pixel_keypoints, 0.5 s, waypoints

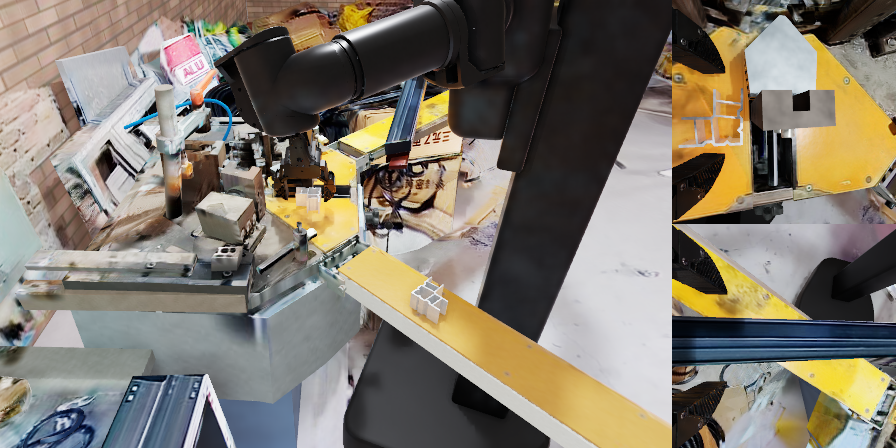R 276 -536 1555, -7 95 31, -97 -13 20, 95. L -73 -66 1117, 0 54 84, 100 4 -2, 87. Camera 643, 1 -80 -60

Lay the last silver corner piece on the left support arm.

R585210500596268501566265499 L468416503491464503451463503
